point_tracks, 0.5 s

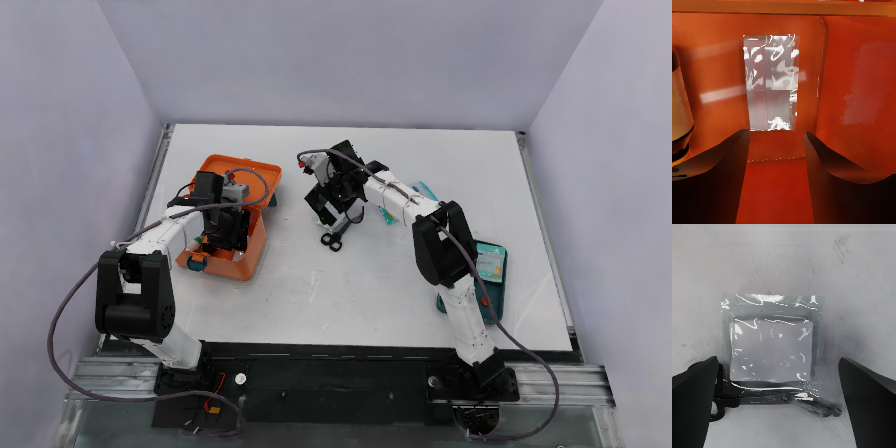R -10 -45 1108, -47 15 87, 57 -70 42, 86. L -252 55 1036, 20 19 96, 97 10 -22, 39. Camera 978, 0 -51 -86
0: (354.6, 198.5, 1.004)
1: (321.0, 220.9, 1.086)
2: (343.2, 194.4, 1.131)
10: (214.2, 238.3, 0.921)
11: (248.1, 246.8, 1.030)
12: (226.7, 244.2, 1.043)

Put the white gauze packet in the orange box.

0: (350.3, 203.5, 1.017)
1: (317.5, 225.6, 1.099)
2: (339.8, 199.0, 1.144)
10: (205.3, 217.5, 0.855)
11: (237.5, 226.8, 0.971)
12: (213.9, 222.3, 0.977)
